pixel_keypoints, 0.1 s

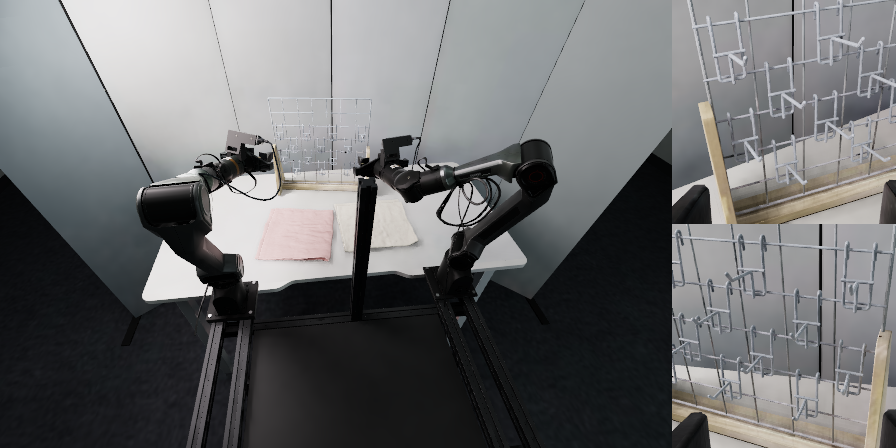R 104 -196 916, -34 -48 81, 94 -20 27, 60. L -228 -211 920, 35 -45 82, 93 25 -26, 60. Camera 780, 0 -72 -70

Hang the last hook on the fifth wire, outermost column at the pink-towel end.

R553424502522408504546401502 L400410497435396496415389495
